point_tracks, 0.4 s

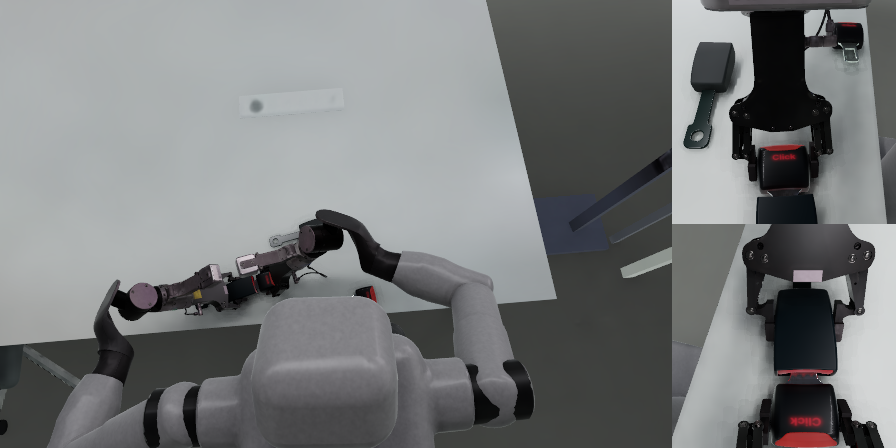R -168 140 1212, -55 44 71, -31 -90 31, 53. L -244 164 1205, 69 1 72, 30 90 -30, 49. Camera 1211, -1 -32 -95
0: (291.8, 262.0, 1.126)
1: (272.5, 294.1, 1.201)
2: (264.6, 266.8, 1.223)
10: (193.7, 295.0, 1.119)
11: (240.9, 303.5, 1.195)
12: (234.1, 277.1, 1.216)

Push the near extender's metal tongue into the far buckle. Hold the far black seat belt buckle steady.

0: (294.8, 261.3, 1.125)
1: (274.5, 291.0, 1.202)
2: (267.9, 268.7, 1.220)
10: (194.2, 295.2, 1.119)
11: (240.8, 301.1, 1.196)
12: (235.3, 279.9, 1.213)
